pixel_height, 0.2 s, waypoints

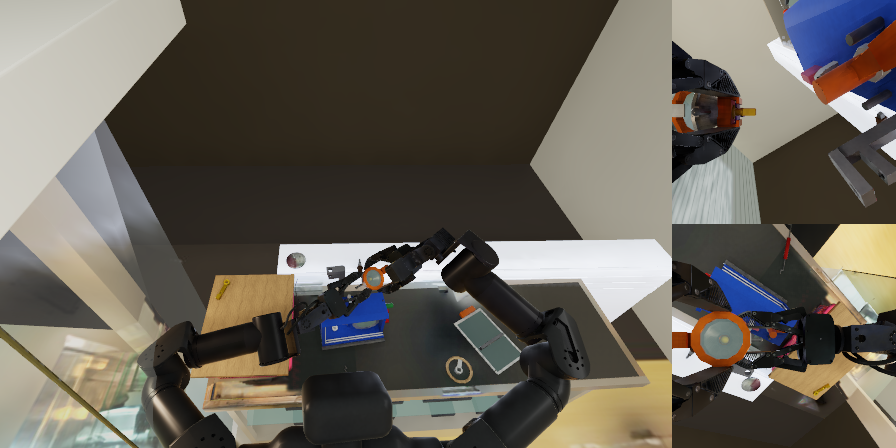R 128 838 566, -54 83 16, -54 -48 69, 69. L 108 874 578, 76 8 64, -52 -51 69, 38. Camera 1179, 1 73 68, 100 -2 0

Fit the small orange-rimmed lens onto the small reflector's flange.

R372278341507506492459 L366281306500500499463
